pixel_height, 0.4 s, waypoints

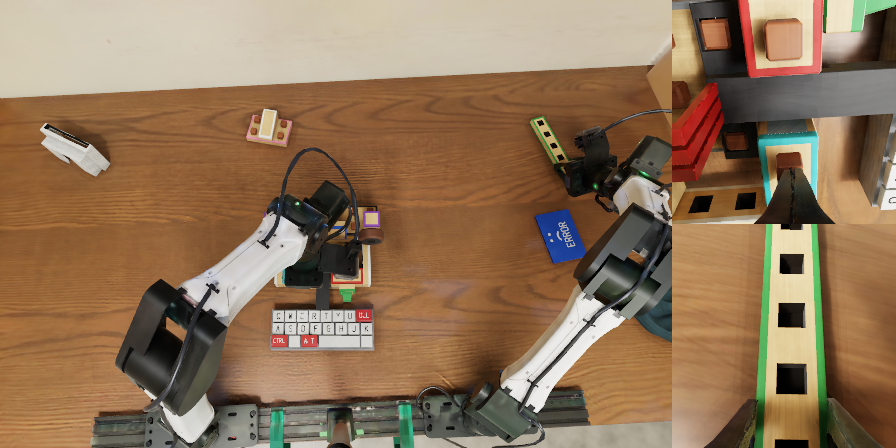R 502 894 477, -22 71 67, 95 0 31, 31. L -69 838 218, -3 100 -4, -1 -4 -100, 0. Camera 911, -1 94 35, 100 1 0

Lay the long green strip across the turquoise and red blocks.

R574156053500499500469 L306267105503500498500
